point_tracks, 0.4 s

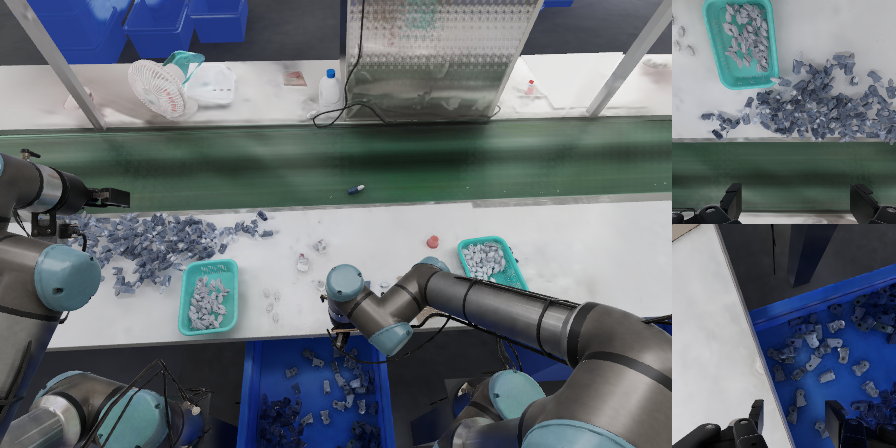R 25 288 987, 2 57 82, -28 79 -54, 54. L -471 -42 761, -2 8 100, -100 3 -2, 87. Camera 1047, 1 -55 -84
0: (345.3, 315.8, 0.888)
1: (349.1, 319.4, 1.007)
2: (341.6, 345.7, 0.967)
10: (64.2, 194.6, 0.641)
11: (79.4, 204.6, 0.760)
12: (132.4, 202.9, 0.762)

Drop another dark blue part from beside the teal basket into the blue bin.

0: (370.5, 243.6, 0.977)
1: (378.8, 262.1, 1.083)
2: (361.5, 277.5, 1.051)
10: (64.2, 194.6, 0.641)
11: (79.3, 204.6, 0.760)
12: (132.5, 202.9, 0.762)
